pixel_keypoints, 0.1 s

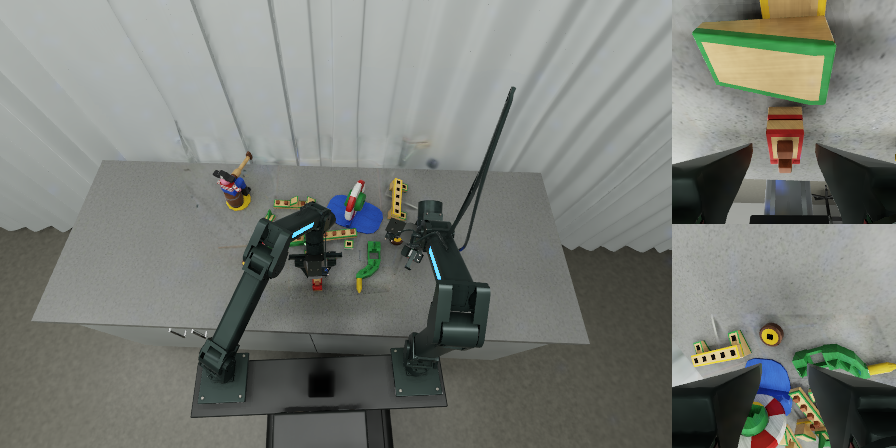R 236 58 1036, -1 15 99, -47 87 -14, 41. L -65 169 1151, 2 85 53, 100 -3 1, 58. Camera 1137, -1 -46 -89

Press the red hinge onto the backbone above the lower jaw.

R588523500581518500574540501 L479535505494576506468578506
